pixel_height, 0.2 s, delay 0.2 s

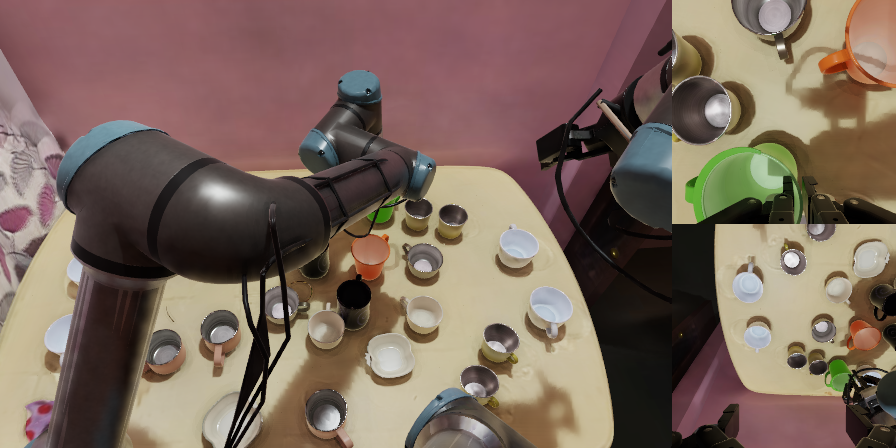R 315 443 473, -4 88 48, -100 0 -7, 88. L 72 808 738, 10 99 6, -86 11 -50, 11. Camera 880, 0 77 64, 100 0 0

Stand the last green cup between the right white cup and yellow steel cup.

L367184126500500500512
